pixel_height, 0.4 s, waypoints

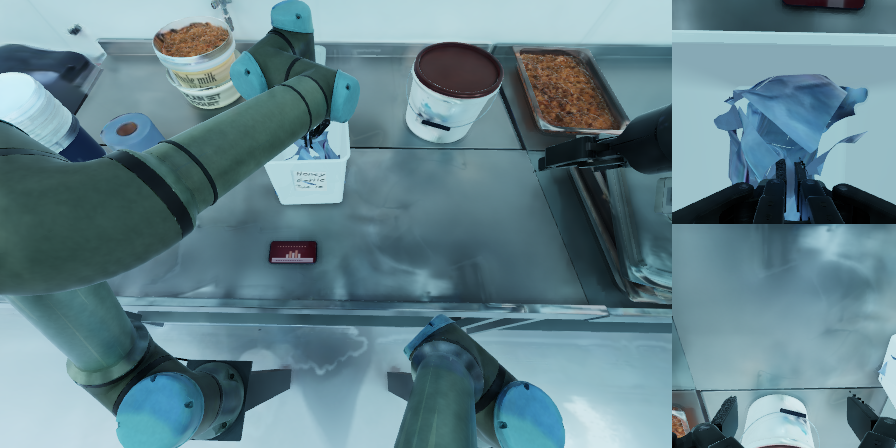R 377 345 289, 0 89 46, -100 0 0, 87. L -82 564 560, 0 100 0, -100 0 -3, 9. Camera 766, -1 89 46, 100 1 0

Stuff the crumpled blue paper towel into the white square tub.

R567165421500500500501 L308144195500500500492
